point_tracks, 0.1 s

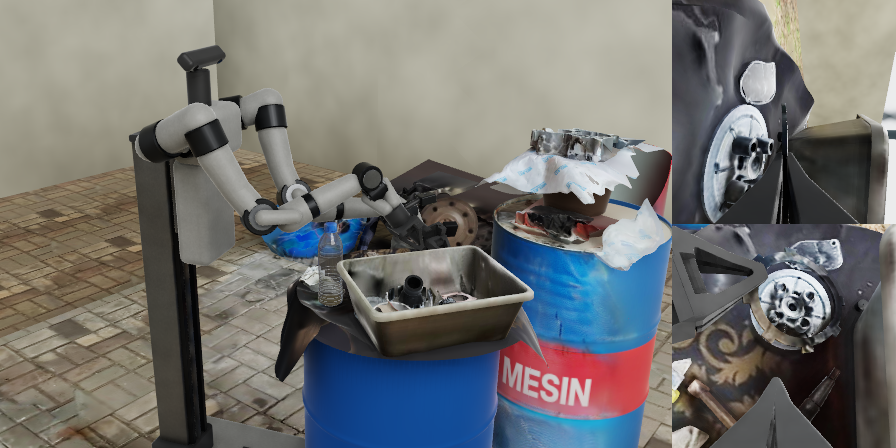R 217 57 1930, 58 72 38, 31 23 -92, 0. L 309 90 1994, 63 54 -55, 14 -78 -61, 3. Camera 823, 0 -94 -34
0: (394.3, 212.2, 1.885)
1: (418.1, 244.8, 1.939)
2: (421.4, 246.8, 1.921)
10: (420.0, 233.0, 2.060)
11: (452.2, 254.4, 1.987)
12: (450.2, 260.8, 2.001)

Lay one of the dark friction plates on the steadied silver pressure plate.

10: (419.6, 234.8, 2.064)
11: (452.1, 256.5, 1.993)
12: (450.4, 262.1, 2.005)
